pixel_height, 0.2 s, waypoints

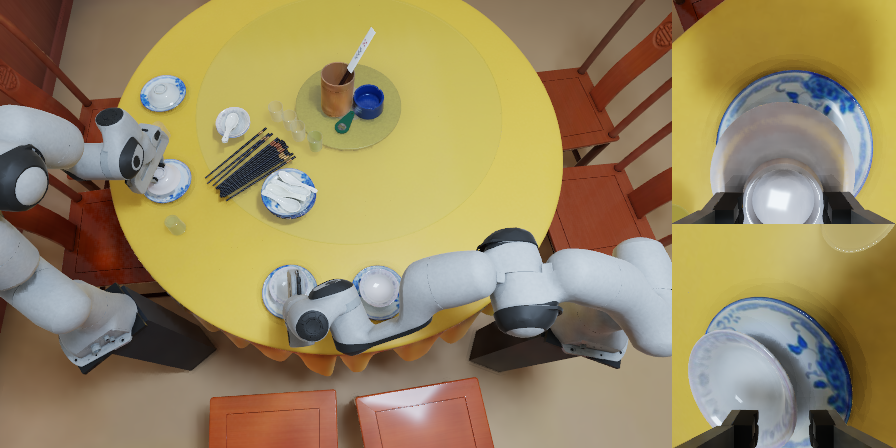R -135 1189 258, -26 89 37, 4 39 -92, 29. L -571 1162 667, 3 100 0, 24 -1 97, 43. Camera 1264, -1 92 39, 100 1 0

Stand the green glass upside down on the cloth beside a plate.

R293304078500500500503 L159171087500495503487
